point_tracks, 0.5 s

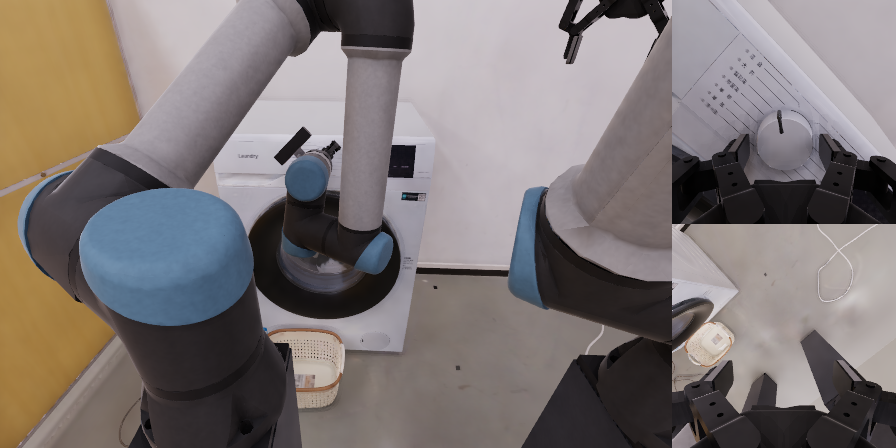R 392 -235 477, 1 84 54, 71 38 -60, 85. L -41 -166 857, 4 -31 95, 71 -66 -24, 61. Camera 1114, 0 -85 -52
0: (648.7, -44.6, 0.412)
1: (566.3, 58.9, 0.509)
2: (653.7, 64.8, 0.446)
10: (315.6, 166.5, 0.743)
11: (331.5, 148.9, 0.847)
12: (309.5, 170.9, 0.867)

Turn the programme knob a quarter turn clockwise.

0: (648.6, -44.6, 0.412)
1: (566.3, 59.0, 0.509)
2: (653.7, 64.9, 0.446)
10: (315.4, 166.8, 0.745)
11: (328.6, 152.0, 0.852)
12: (311.8, 168.8, 0.867)
